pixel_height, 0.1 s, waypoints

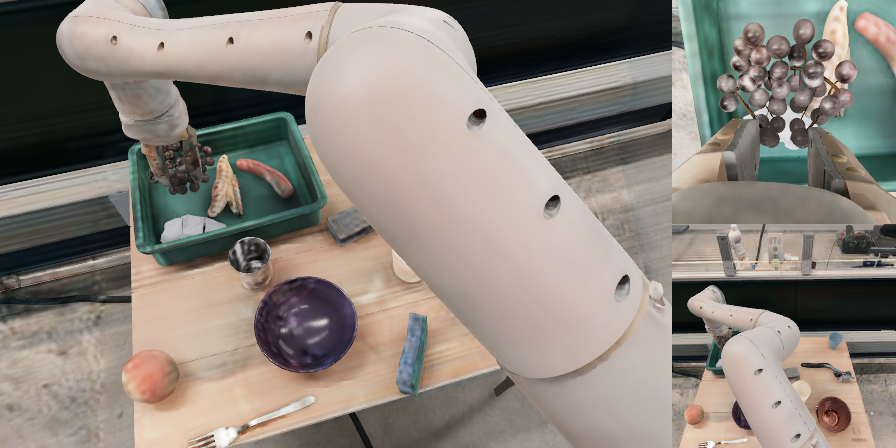R -268 597 500, -6 100 5, 97 4 26, 41. Camera 736, 0 83 56, 100 0 0

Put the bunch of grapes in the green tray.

R169172109501518501459
